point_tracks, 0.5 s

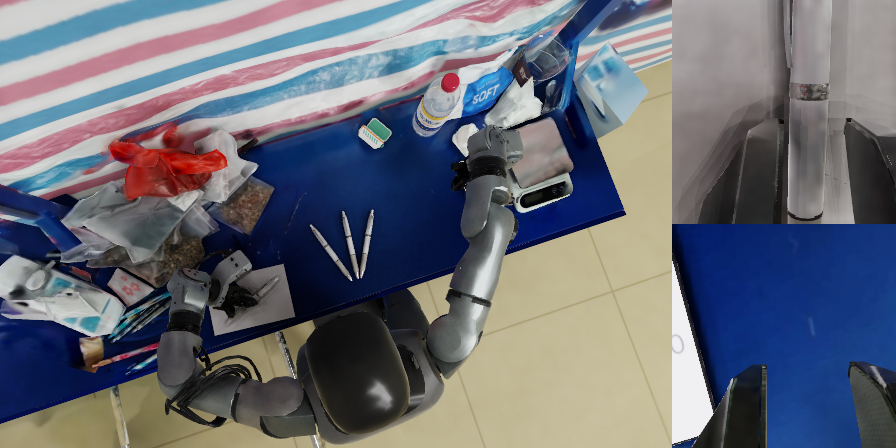R 250 -76 1097, -23 32 92, -96 6 -26, 24. L -178 158 1154, 61 27 74, 55 53 -64, 18. Camera 1182, 0 -11 -99
0: (490.1, 160.5, 0.986)
1: (471.1, 185.5, 1.103)
2: (450.9, 186.6, 1.091)
10: (206.3, 289.0, 1.064)
11: (255.5, 304.8, 1.141)
12: (247.4, 293.6, 1.166)

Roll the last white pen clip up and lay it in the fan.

0: (490.2, 160.5, 0.986)
1: (471.4, 185.5, 1.103)
2: (450.7, 186.6, 1.091)
10: (205.5, 287.8, 1.068)
11: (253.3, 301.5, 1.149)
12: (248.3, 294.7, 1.164)
